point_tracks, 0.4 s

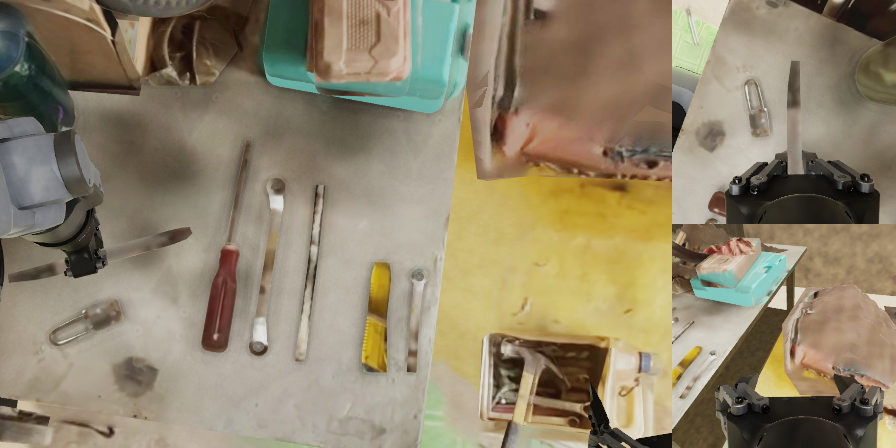R 312 164 1008, -11 -64 76, 99 -14 3, 90. L -270 35 1104, 0 25 97, -27 -93 24, 17. Camera 1165, 0 -25 -97
0: (677.8, 476.5, 0.917)
1: (582.3, 387.9, 1.006)
2: (685.1, 372.8, 1.010)
10: (72.9, 229.5, 0.988)
11: (96.9, 239.6, 1.108)
12: (103.8, 270.1, 1.100)

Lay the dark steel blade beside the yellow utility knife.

10: (175.8, 235.1, 0.991)
11: (187.5, 253.8, 1.109)
12: (198.3, 266.7, 1.105)
